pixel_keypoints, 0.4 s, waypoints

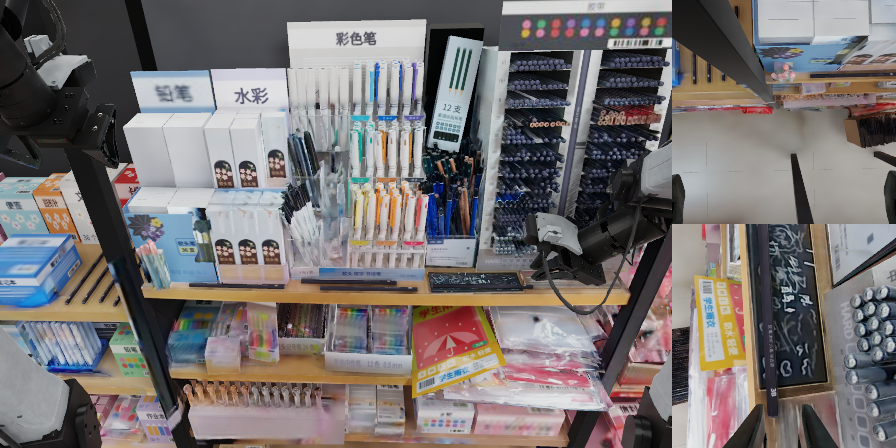R 340 78 792, -50 46 73, 11 -81 58, 18. L -331 -83 595, 4 49 87, 100 2 -5, 98. Camera 570, -3 -83 -56

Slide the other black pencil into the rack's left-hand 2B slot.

R760537528698598522695566525 L179296500
